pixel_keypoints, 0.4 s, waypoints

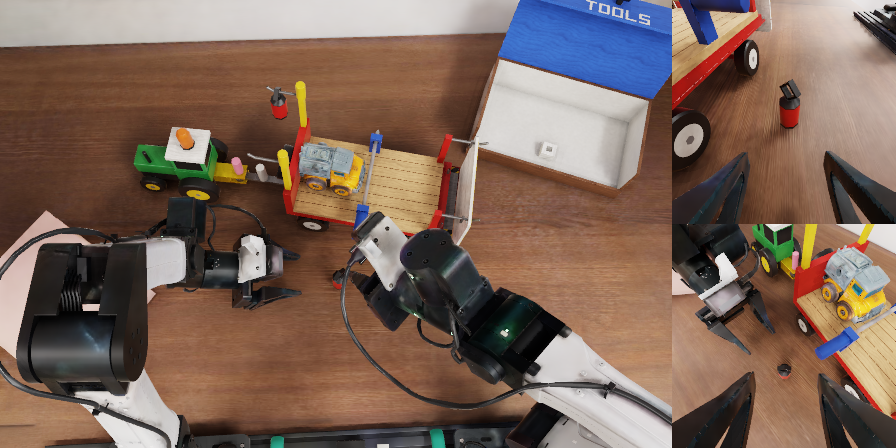R 38 54 745, -57 -23 79, 67 -69 28, 47. L -68 81 881, 91 10 40, 6 93 -36, 56. Camera 898, 0 -36 -93

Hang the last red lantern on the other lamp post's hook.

R591605500511589499545533501 L425579526498617527494553525
